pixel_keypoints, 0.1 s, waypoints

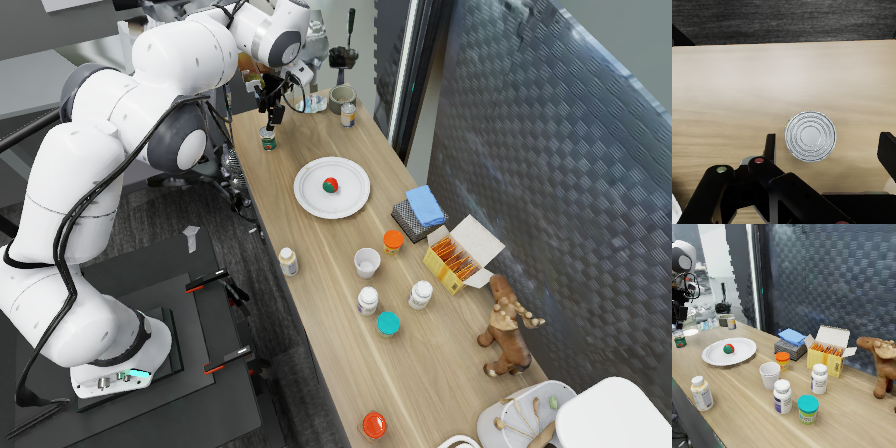R -207 -306 1094, -35 59 73, -37 -80 47, 77. Camera 873, 0 -52 -85

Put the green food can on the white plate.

R441310527437376525428345524
